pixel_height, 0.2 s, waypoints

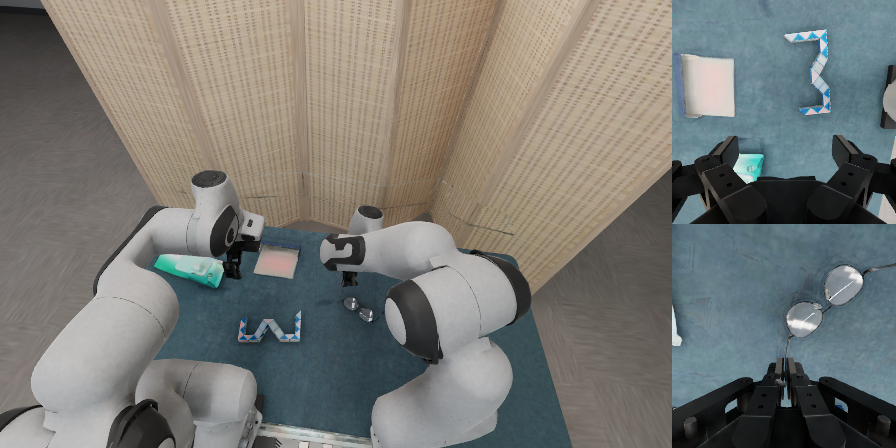R 63 988 535, -16 98 -12, 18 -9 -98, 3. L -242 800 488, 1 100 0, -8 0 -100, 85. Camera 1113, 2 78 62, 100 -3 0

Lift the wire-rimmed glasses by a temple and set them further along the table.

R340279125500500500497
